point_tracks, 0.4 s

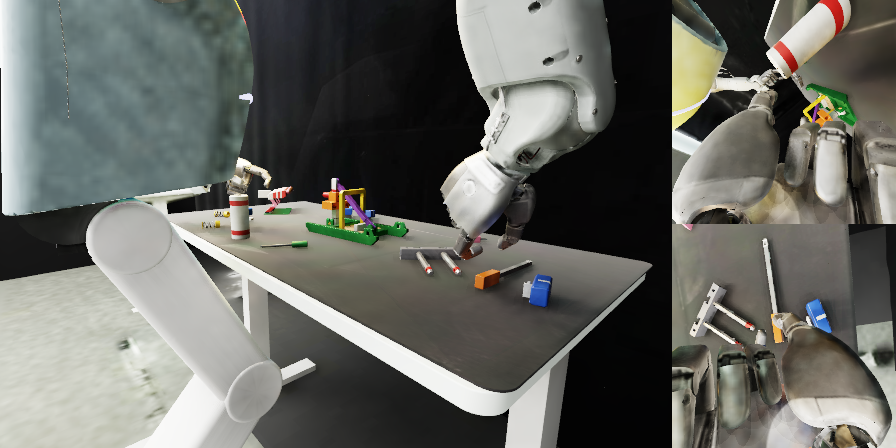R 237 36 539, 44 57 69, 89 -23 -38, 22, tips -36 -80 201, -31 -106 199, -18 -75 101, 2 -78 93, 20 -85 82. L -218 -99 904, 49 60 -64, 77 5 64, 59, tips -53 67 199, -53 136 199, -21 77 100, 0 79 94, 18 86 83. Camera 200, 0 -98 -19
0: (477.0, 199.1, 0.456)
1: (475.3, 249.9, 0.547)
2: (504.5, 244.4, 0.531)
3: (-0.036, -0.080, 0.201)
4: (-0.031, -0.106, 0.199)
5: (-0.018, -0.075, 0.101)
6: (0.002, -0.078, 0.093)
7: (0.020, -0.085, 0.082)
10: (237.3, 163.3, 0.981)
11: (265.4, 187.6, 0.930)
12: (237.4, 183.8, 0.879)
13: (-0.053, 0.067, 0.199)
14: (-0.053, 0.136, 0.199)
15: (-0.021, 0.077, 0.100)
16: (0.000, 0.079, 0.094)
17: (0.018, 0.086, 0.083)

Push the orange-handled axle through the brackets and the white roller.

0: (472.5, 200.4, 0.458)
1: (474.8, 248.6, 0.550)
2: (505.9, 246.5, 0.527)
3: (-0.036, -0.081, 0.200)
6: (0.002, -0.078, 0.094)
10: (231.1, 161.9, 0.958)
11: (261.3, 186.4, 0.912)
12: (231.6, 184.4, 0.860)
13: (-0.053, 0.068, 0.199)
